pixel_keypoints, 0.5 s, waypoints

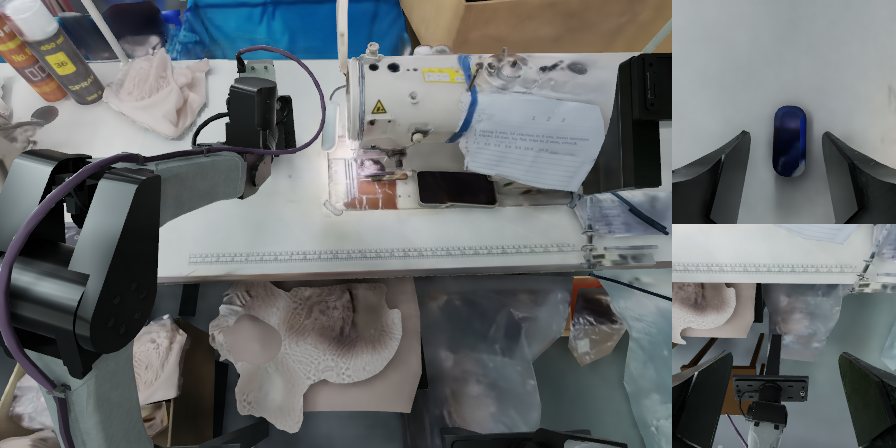R 294 -44 331, -4 1 100, 100 -3 4, 87. L -133 -180 679, -7 -57 82, 100 -6 4, 58. Camera 569, 1 -44 -90

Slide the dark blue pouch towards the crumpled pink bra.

R912391499 L430406534457372532417374533
